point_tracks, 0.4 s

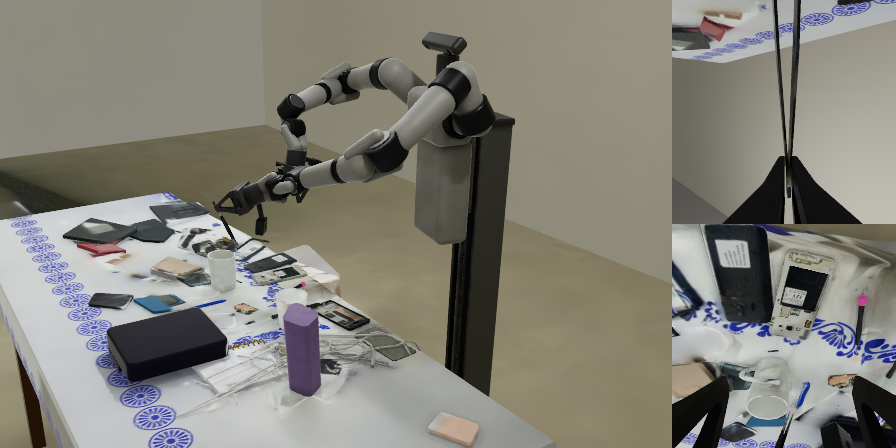R -130 -82 2072, -15 96 22, 68 27 -69, 74. L -316 -45 1953, -91 31 28, -18 32 -93, 4. Camera 865, 0 -94 -34
0: (296.6, 154.4, 2.045)
1: (280.6, 191.7, 2.104)
2: (301.4, 199.5, 2.039)
10: (258.3, 193.1, 1.920)
11: (217.8, 208.6, 1.942)
12: (220.6, 206.0, 1.964)

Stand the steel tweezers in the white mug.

0: (296.6, 154.4, 2.045)
1: (280.5, 191.7, 2.104)
2: (301.5, 199.6, 2.039)
10: (251.1, 202.5, 1.934)
11: (209.2, 211.8, 1.955)
12: (211.7, 209.5, 1.974)
